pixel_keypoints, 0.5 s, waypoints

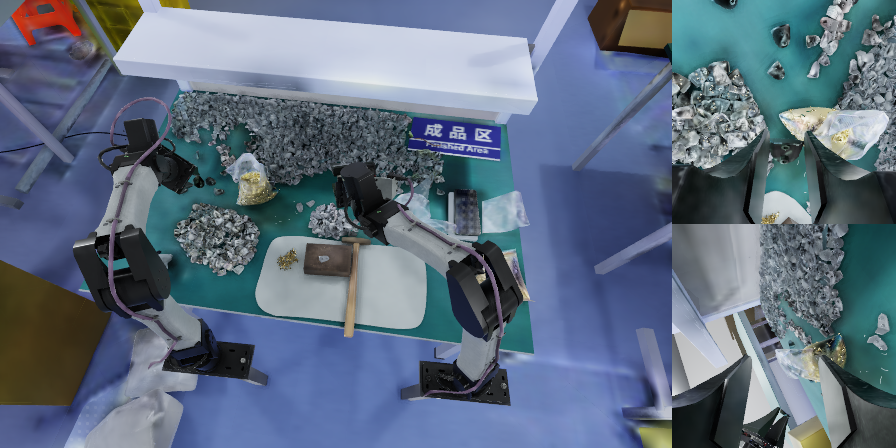R 1 -126 920, -16 -55 82, 7 82 57, 55. L -384 -122 937, -11 -13 99, 56 -83 -5, 29. Camera 929, 1 -46 -89

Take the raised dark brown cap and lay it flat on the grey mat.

R493461501487408500488442497 L386428457396388434397409454
